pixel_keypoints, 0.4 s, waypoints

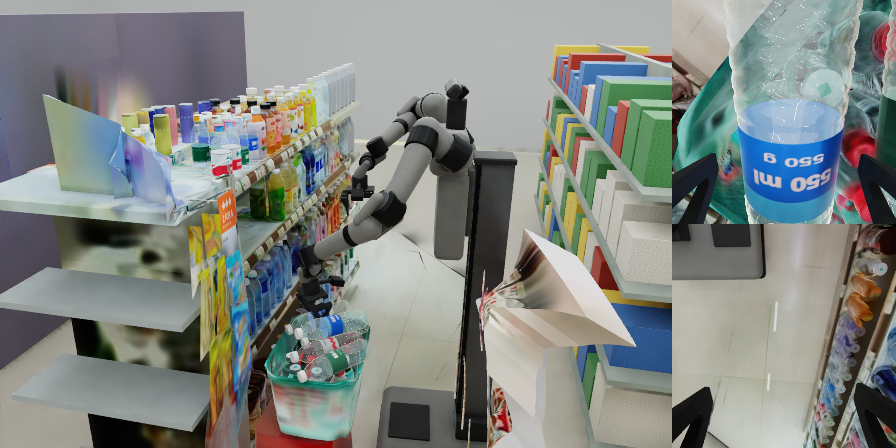R 89 -45 2153, 3 94 33, -99 -2 15, 89. L -61 290 1880, 16 90 41, 46 30 -84, 89. Camera 779, 0 -94 -34

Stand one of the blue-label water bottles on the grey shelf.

R524434500538482500511481500 L475594503489652506476632501
